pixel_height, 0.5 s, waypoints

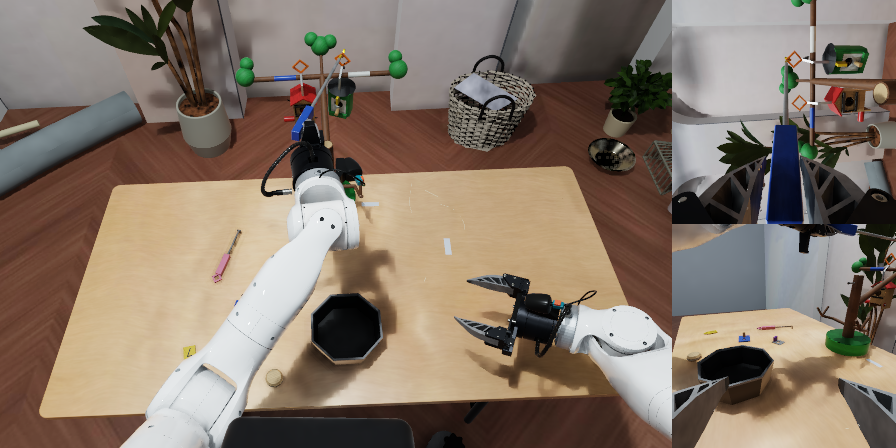R 230 822 401, -90 20 39, 40 0 92, 79. L -66 653 674, -14 12 98, -2 99 -12, 22. Camera 974, -1 82 57, 100 1 0

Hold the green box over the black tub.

R467301152500500500501 L304127329501500500478
